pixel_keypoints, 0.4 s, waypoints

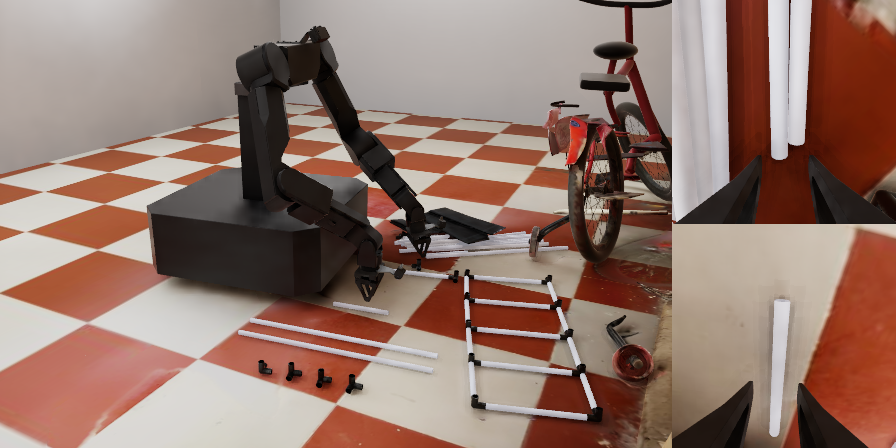R 99 212 1820, -1 94 35, -34 33 -88, 34. L 310 102 2214, 20 91 37, 17 34 -92, 37. Base. Camera 878, 0 -94 -34

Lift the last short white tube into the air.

R534550501535598503530612498 L581498500588549498582538503 B500500500
